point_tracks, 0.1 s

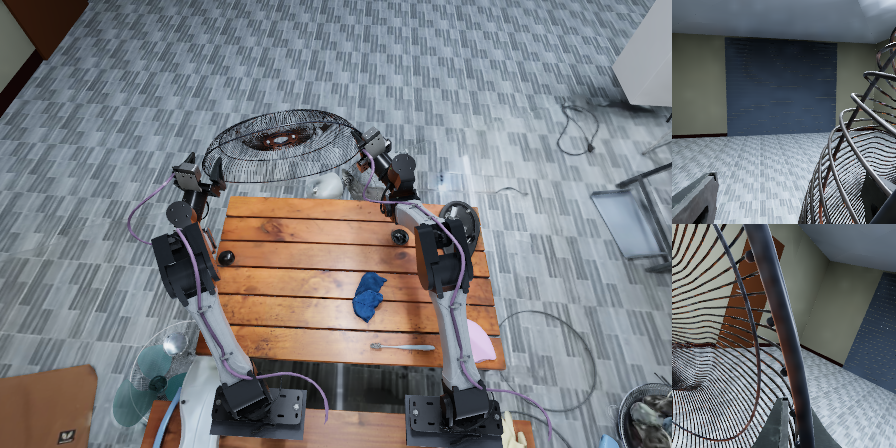R 53 -240 1021, -60 -77 21, 79 -62 0, 3. L -341 -169 1004, 19 -96 21, 98 17 -11, 69. Camera 1112, -1 -52 -85
0: (384.0, 167.4, 0.996)
1: (352.3, 136.7, 1.021)
2: (359.1, 131.4, 1.021)
10: (193.5, 203.1, 0.979)
11: (221.8, 162.2, 0.999)
12: (189.8, 157.0, 1.009)

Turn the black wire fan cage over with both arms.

0: (385.8, 164.1, 0.979)
1: (354.6, 130.3, 0.993)
2: (360.9, 125.7, 0.993)
10: (187.6, 216.8, 0.960)
11: (220.8, 178.9, 0.999)
12: (187.8, 172.3, 1.008)
